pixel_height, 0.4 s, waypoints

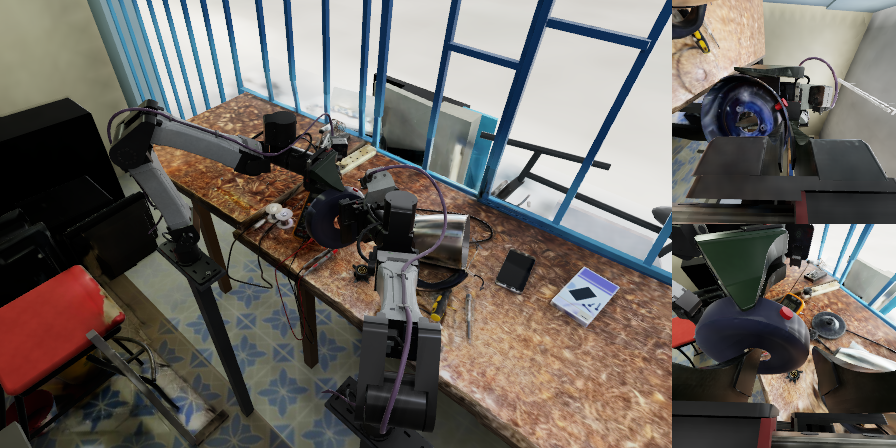R 49 622 669, -38 17 91, 92 2 38, 80. L 10 555 679, 87 6 -49, 7 -100 2, 8. Camera 853, 0 70 72, 100 0 0

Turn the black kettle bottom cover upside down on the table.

R357214234501500500496 L340189298500500499492
